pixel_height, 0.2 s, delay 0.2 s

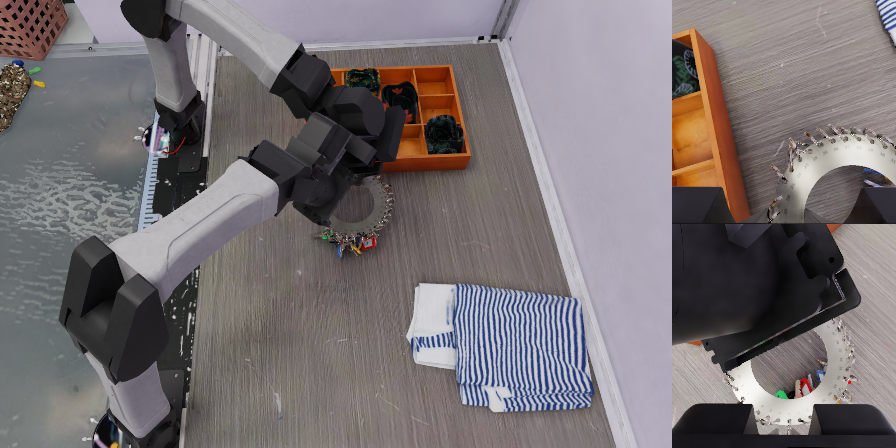R -23 717 379, 32 87 37, 76 -1 -65, 10. L 39 749 488, 53 84 -6, -25 9 -96, 28. Camera 832, 0 89 45, 100 0 0

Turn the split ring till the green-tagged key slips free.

R320226104493502506502 L358173086501499499472
